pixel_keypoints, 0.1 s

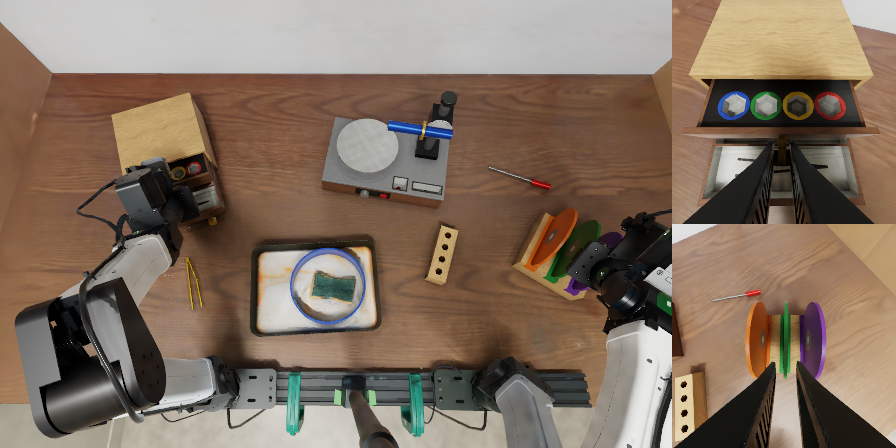R 453 60 638, 34 -21 92, 83 52 -19, 22. L -345 -61 779, -24 -40 88, 94 -32 11, 16. Camera 786, 0 -34 -94

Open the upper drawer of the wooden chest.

R781587500743540501769561499 L331491500347457500335462502
